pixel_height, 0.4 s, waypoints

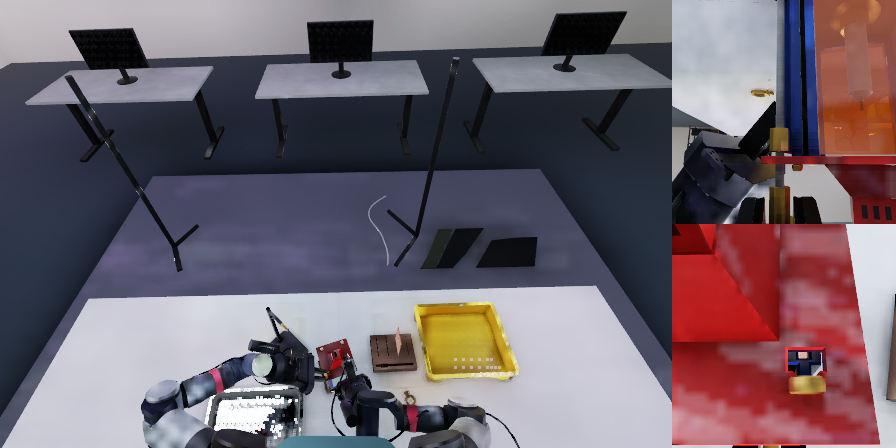R 8 1235 388, -20 77 61, 95 0 30, 7. L -83 1163 382, 82 57 4, -5 1 100, 11. Camera 1337, -2 73 69, 100 3 0

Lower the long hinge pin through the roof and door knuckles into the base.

R350381102500500500493 L323376169500500500489
